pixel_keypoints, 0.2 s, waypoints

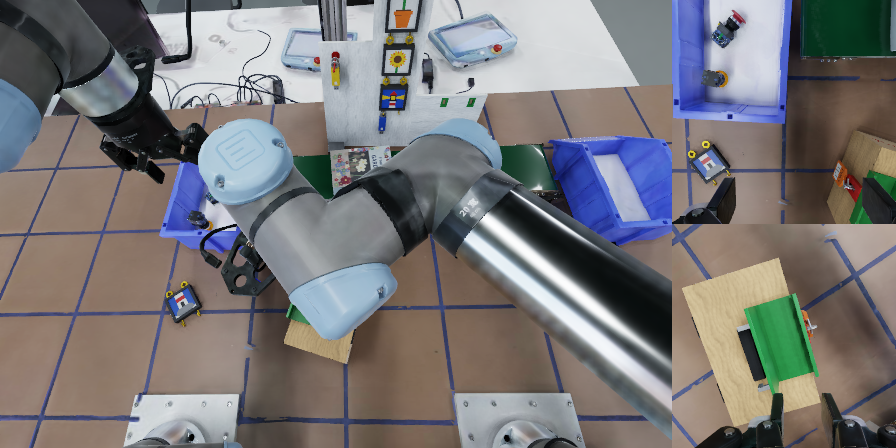R -62 73 540, 5 41 91, -84 -47 25, 30. L -247 -79 518, 10 42 90, 99 -7 -8, 88. Camera 814, -6 -41 -91

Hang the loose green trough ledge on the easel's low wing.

R436556570462590561440580550
